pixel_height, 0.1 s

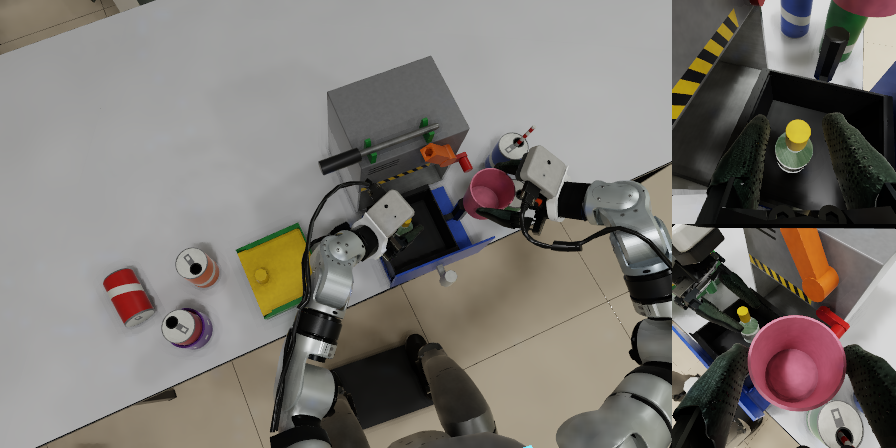R 233 688 264, -73 58 35, 43 0 90, 66. L 116 779 246, 66 56 51, 62 0 -79, 37. Camera 869, 0 96 29, 100 0 0

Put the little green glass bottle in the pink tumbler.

R493190181500500500459 L406221088500501501499
